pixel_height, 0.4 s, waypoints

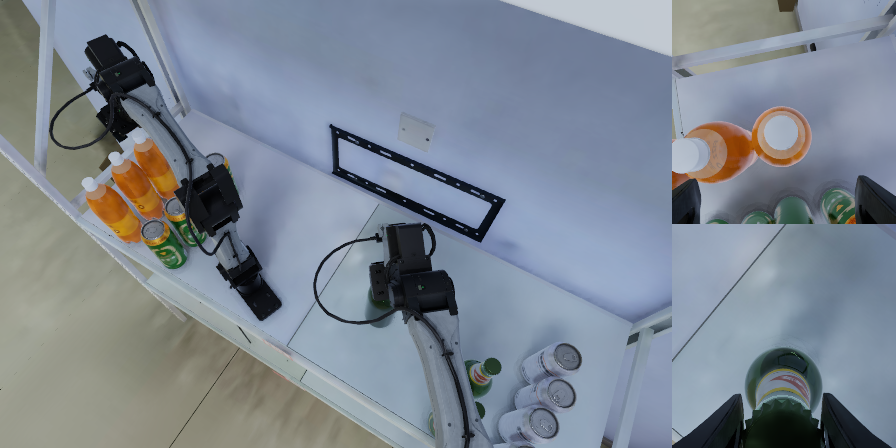R 107 785 332, -8 87 48, 99 0 15, 39. L -449 706 661, -42 83 38, 67 0 74, 74. Camera 1029, 0 87 49, 100 0 0

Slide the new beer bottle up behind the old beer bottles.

R401266269513505500461 L135123316499502498501
